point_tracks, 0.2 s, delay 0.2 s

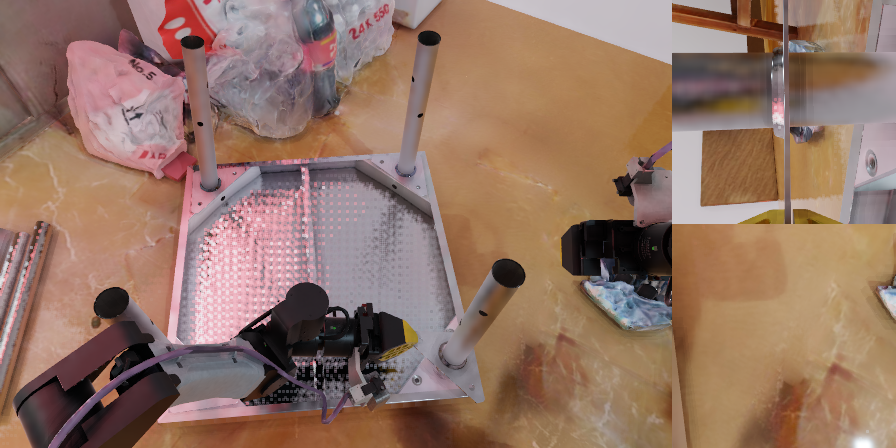R 354 37 602, 0 11 99, 100 1 0, 94. L 110 172 706, 99 7 16, -17 59 79, 2. Camera 831, 0 -54 -84
0: (681.6, 248.2, 0.483)
1: (568.3, 252.7, 0.602)
2: (657.2, 253.8, 0.602)
10: (330.6, 336.7, 0.687)
11: (407.5, 341.8, 0.714)
12: (411.7, 335.9, 0.697)

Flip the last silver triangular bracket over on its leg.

0: (681.7, 248.0, 0.483)
1: (568.1, 252.5, 0.602)
2: (657.4, 253.7, 0.602)
10: (333.4, 338.5, 0.708)
11: (408.3, 343.6, 0.734)
12: (412.0, 338.5, 0.718)
